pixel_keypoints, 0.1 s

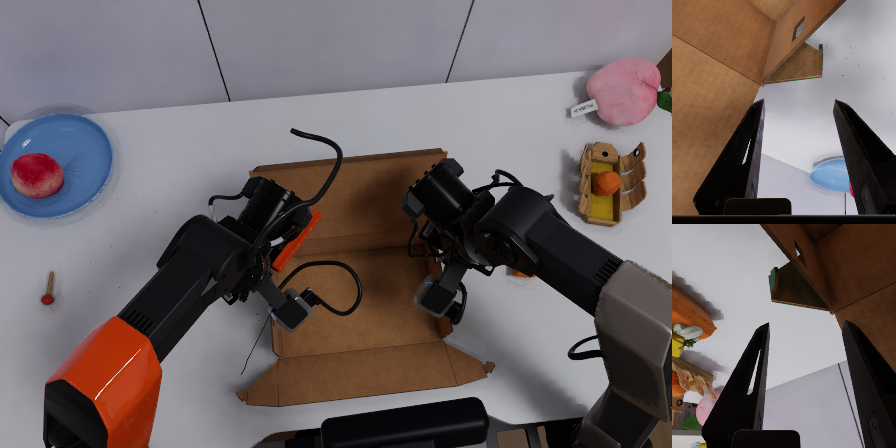R 164 22 790, 1 3 100, -87 -49 2, 44. L -118 52 774, -8 3 100, -73 68 -8, 43. Camera 870, 0 -34 -94

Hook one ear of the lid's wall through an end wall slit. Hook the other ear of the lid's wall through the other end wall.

R634510517635515517589509513 L407550520394557518439535516
